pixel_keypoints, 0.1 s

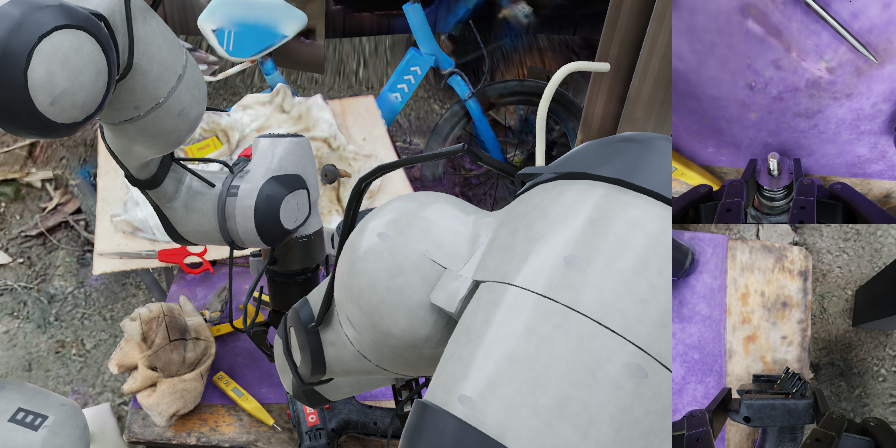R 103 252 992, 20 73 65, 4 66 -75, 70. L -46 219 1073, 9 95 31, 98 -14 14, 33. Camera 913, 0 -74 -68

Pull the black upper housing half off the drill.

R569680480579737468584785498 L460611500475721498462724502
